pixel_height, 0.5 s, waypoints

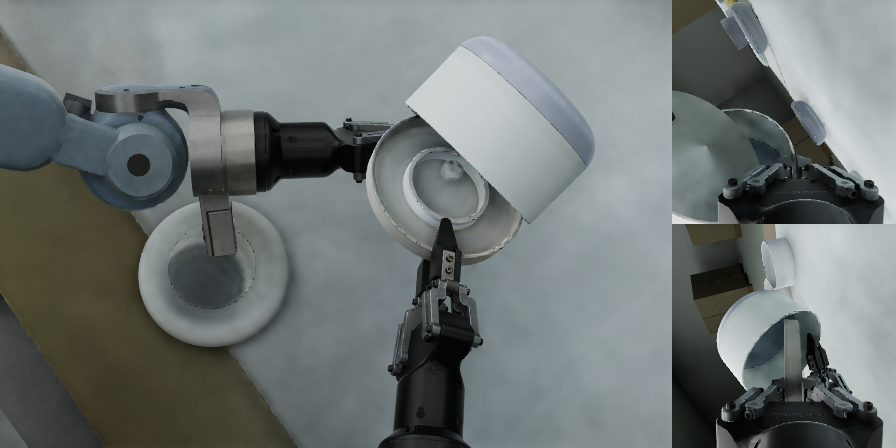R 83 790 250, 11 23 97, -31 93 -19, 17. L 118 862 357, 100 7 6, -9 83 55, 7. Camera 958, 0 95 31, 100 0 0

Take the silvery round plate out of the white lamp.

R394297181500491487483 L449148095491500510493
